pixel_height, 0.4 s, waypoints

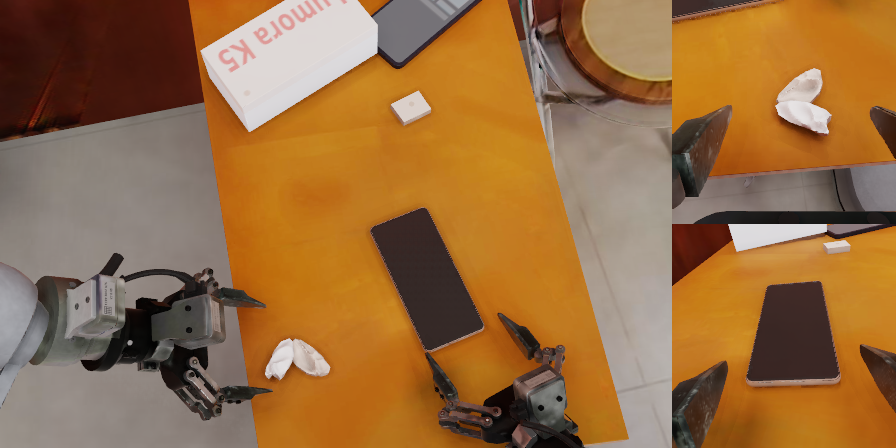R 137 888 219, -44 38 81, 88 0 48, 88. L -74 872 203, 74 67 8, 10 0 -99, 88. Camera 923, 0 93 36, 100 0 0

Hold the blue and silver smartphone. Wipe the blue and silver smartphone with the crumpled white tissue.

R448323004500509500500 L288357010500498500478
